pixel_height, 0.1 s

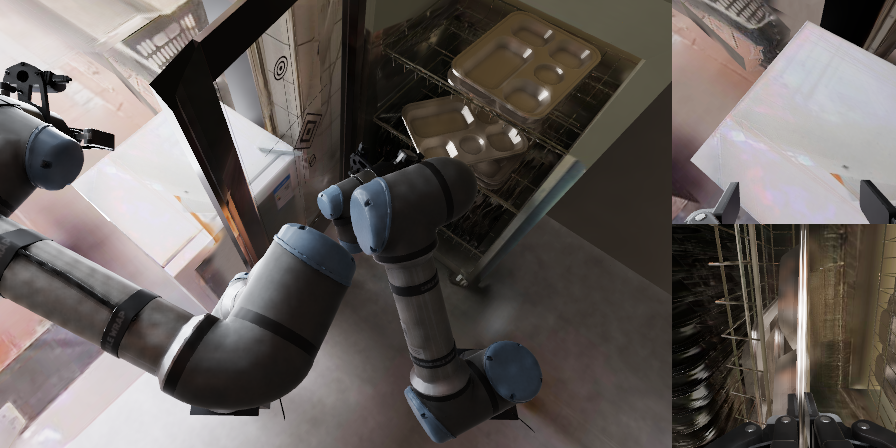R 234 906 688, 81 14 57, 11 -99 8, 9. L -479 624 503, 2 87 49, 100 0 -3, 88. Camera 994, 0 88 47, 100 0 0

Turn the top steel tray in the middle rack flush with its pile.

R420157091500500500491
